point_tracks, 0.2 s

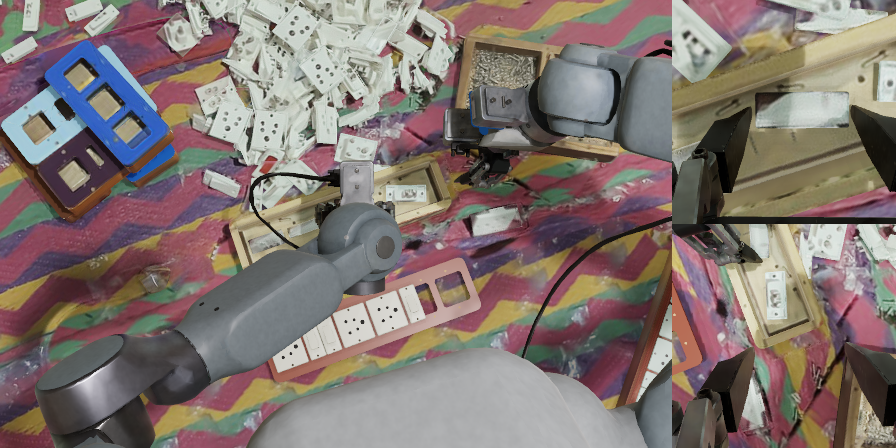R 165 -89 1348, -34 18 92, -2 -98 19, 61. L 27 -23 1459, -1 -16 99, 100 -3 0, 65. Camera 1450, 0 -19 -98
0: (501.9, 134.5, 1.237)
1: (459.2, 187.6, 1.341)
2: (456.8, 129.0, 1.356)
10: (356.4, 220.5, 1.340)
11: (383.1, 207.1, 1.459)
12: (325.2, 208.8, 1.459)

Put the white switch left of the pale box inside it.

0: (501.8, 134.6, 1.238)
1: (459.2, 188.0, 1.340)
2: (456.7, 128.9, 1.356)
10: (357.4, 216.3, 1.308)
11: (387.0, 203.1, 1.427)
12: (322.8, 204.8, 1.426)
